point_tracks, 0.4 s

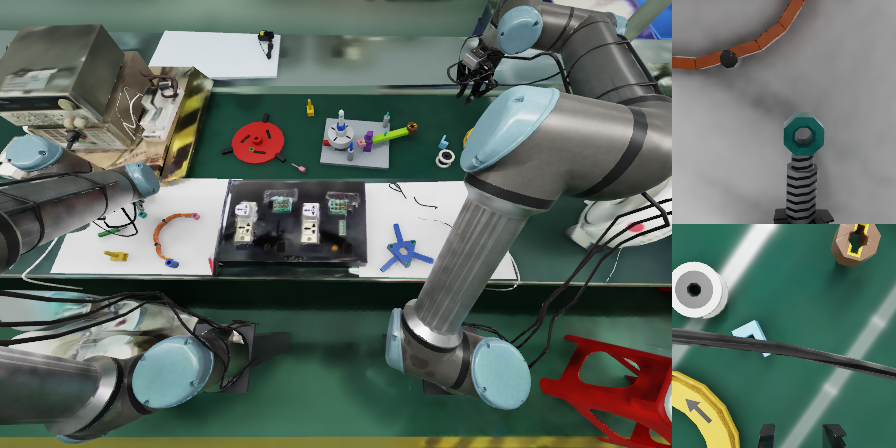R 417 -411 816, 0 38 93, -58 -76 31, 30. L -630 -76 798, -10 21 97, -86 48 -19, 16. Camera 753, 0 -38 -93
0: (485.0, 60.7, 0.705)
1: (470.4, 101.6, 0.808)
2: (459.1, 92.4, 0.824)
10: (107.3, 186.6, 0.682)
11: (131.2, 202.7, 0.795)
12: (142.7, 197.4, 0.802)

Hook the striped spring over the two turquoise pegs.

0: (485.0, 60.8, 0.705)
1: (470.3, 101.7, 0.809)
2: (459.1, 92.5, 0.824)
10: (95.6, 179.1, 0.648)
11: (124.9, 195.5, 0.763)
12: (131.6, 192.5, 0.767)
